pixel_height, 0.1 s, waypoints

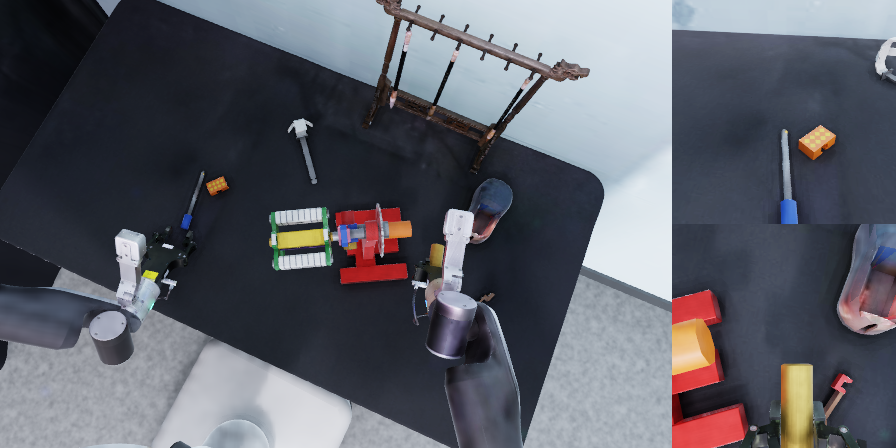R 193 961 151, 11 87 48, 98 -2 -19, 24. L -327 1003 220, 21 53 82, 97 0 -25, 37. Camera 1029, 0 97 24, 100 0 0

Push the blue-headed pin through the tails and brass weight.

R435266068501500501476 L178237025500500500501
